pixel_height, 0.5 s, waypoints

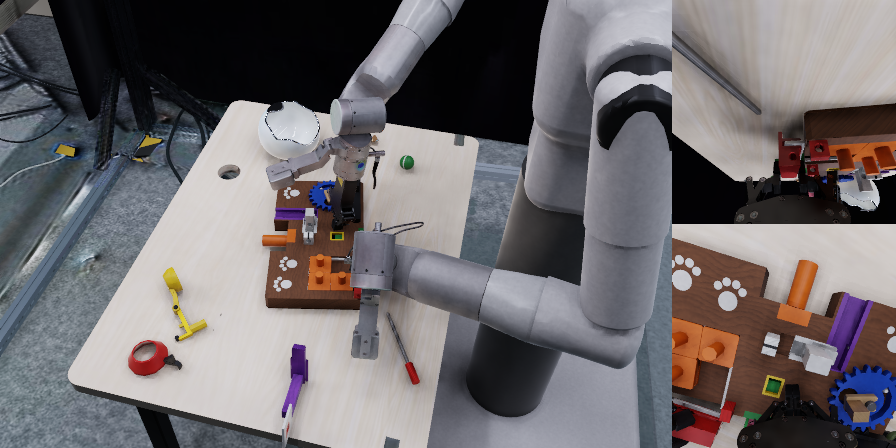R 3 946 903, -14 99 -4, -27 0 96, 0. L 72 935 786, 8 79 61, -99 0 12, 21. Camera 984, 0 72 69, 100 0 0

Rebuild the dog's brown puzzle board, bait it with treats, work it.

R338224036500500499500 L374269047500500500479
